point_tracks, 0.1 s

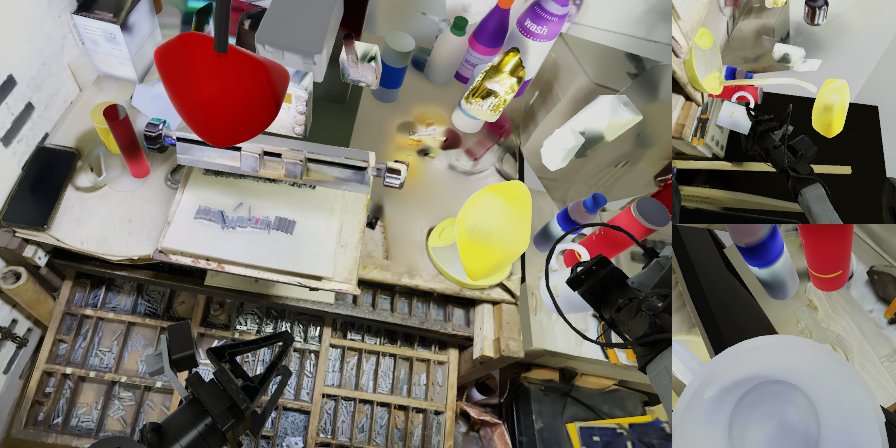R 426 100 727, 15 -19 97, 71 70 3, 80. L -61 149 481, 72 -51 48, 11 -60 -79, 98. Camera 732, 13 -48 -87
0: (632.5, 313.4, 0.611)
1: (575.0, 263.5, 0.726)
2: (617.7, 306.3, 0.729)
10: (181.3, 443.9, 0.423)
11: (279.8, 339.9, 0.434)
12: (278.8, 378.9, 0.528)

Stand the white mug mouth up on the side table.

0: (635.1, 307.5, 0.632)
1: (582.0, 264.2, 0.749)
2: (624.0, 299.0, 0.746)
10: (181.2, 443.8, 0.423)
11: (279.7, 339.8, 0.434)
12: (278.7, 378.7, 0.528)
